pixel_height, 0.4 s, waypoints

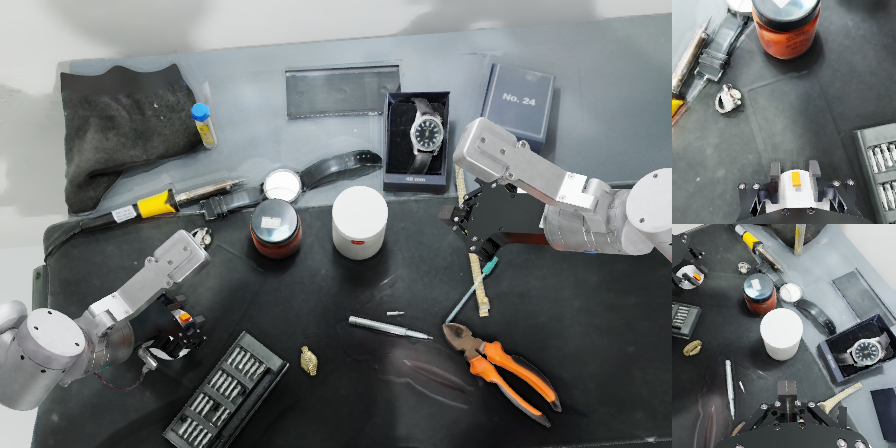R 121 880 293, -65 71 26, 36 -1 93, 0. L -183 1042 222, 39 85 36, 69 0 -73, 27. Camera 1066, 0 95 31, 100 0 0

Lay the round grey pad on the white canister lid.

R487216226500500500500 L184314024501500500473
